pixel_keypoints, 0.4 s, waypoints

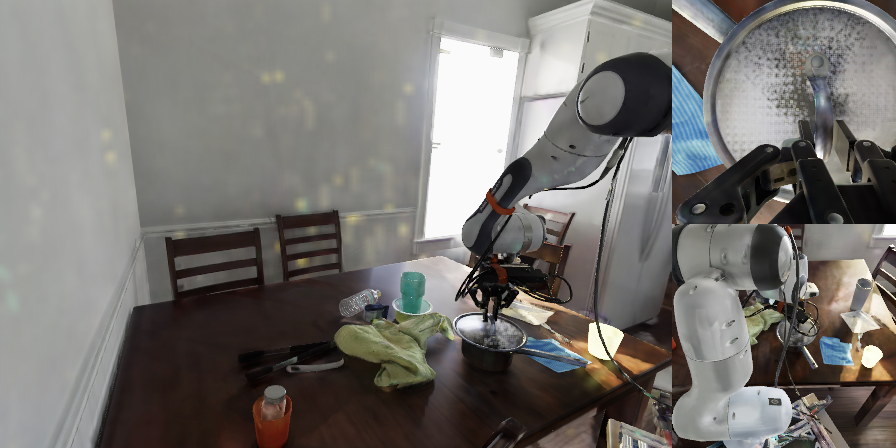R 438 262 933, 3 97 23, -99 1 11, 23. Camera 592, 2 -97 -23

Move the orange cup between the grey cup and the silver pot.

R655566488671626484634626491
